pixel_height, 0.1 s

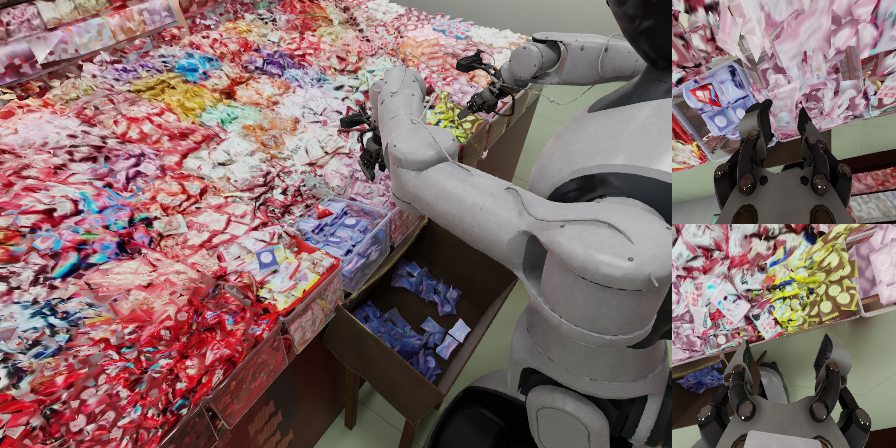R 383 618 1115, -35 82 46, 80 0 60, 90. L 100 668 905, -13 97 21, 84 -1 53, 33. Camera 882, 0 69 73, 100 0 0

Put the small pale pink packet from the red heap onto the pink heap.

R471112264500500500500 L375172209499500500468
